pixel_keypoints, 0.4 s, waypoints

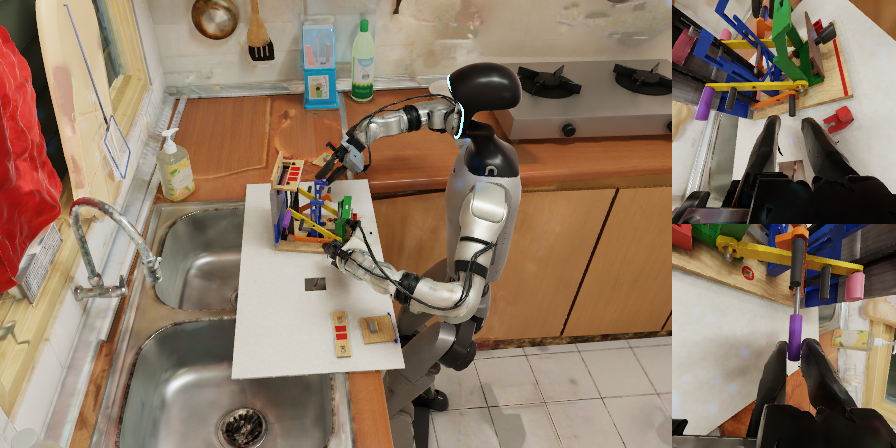R -30 -116 1457, -68 72 14, -70 -59 -39, 13. L -5 59 1281, -33 -12 94, 78 52 34, 22. Camera 919, 0 -77 -64

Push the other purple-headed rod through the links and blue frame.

R521381500491436498486428502 L511551528500543525487532527
